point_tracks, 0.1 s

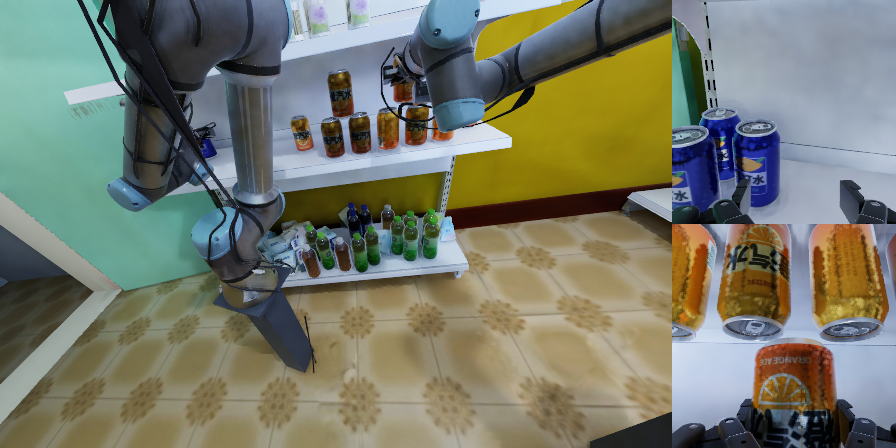R 190 -398 615, 8 -32 95, -99 12 12, 67. L -493 -315 819, -12 -31 94, 97 -24 4, 74. Camera 997, -17 -77 -61
0: (416.8, 63.1, 0.502)
1: (421.6, 75.8, 0.610)
2: (389.2, 82.1, 0.620)
10: (183.9, 135.7, 0.706)
11: (213.7, 134.7, 0.821)
12: (188.0, 140.6, 0.817)

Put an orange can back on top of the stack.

0: (414.4, 64.5, 0.503)
1: (412.1, 78.5, 0.614)
2: (394.8, 81.9, 0.620)
10: (183.8, 135.7, 0.706)
11: (213.7, 134.7, 0.821)
12: (188.0, 140.6, 0.817)
